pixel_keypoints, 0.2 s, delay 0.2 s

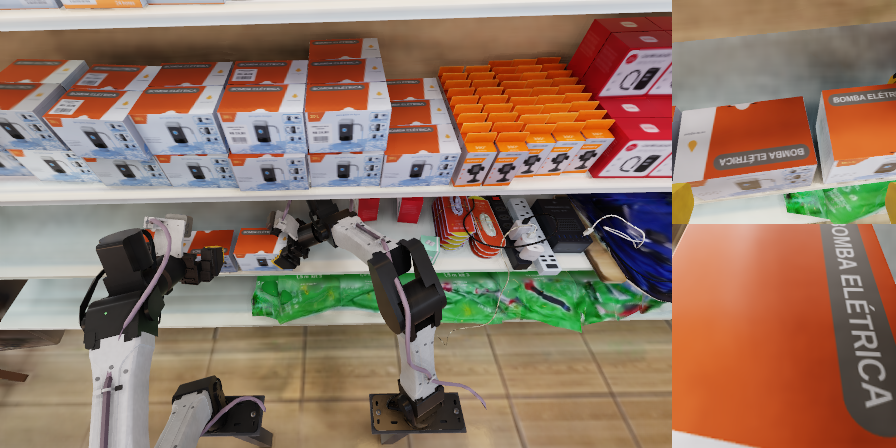R -157 62 837, -85 33 41, 0 -78 62, 70. L -302 53 673, 8 -33 94, 100 8 -6, 85. Camera 748, -1 -62 -78

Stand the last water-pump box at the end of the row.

R476511496437550501440517486 L326577514379541518334538509
